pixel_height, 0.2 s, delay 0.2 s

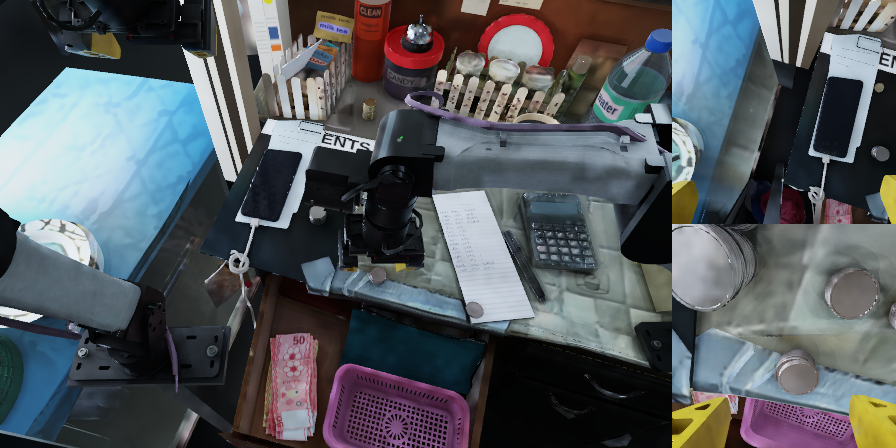R 68 551 297, -1 100 0, 100 1 2, 61. L -208 294 445, -3 89 45, 100 1 4, 94. Camera 598, 1 83 56, 100 -1 0

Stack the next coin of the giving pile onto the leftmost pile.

R397247106502500514533 L156048304
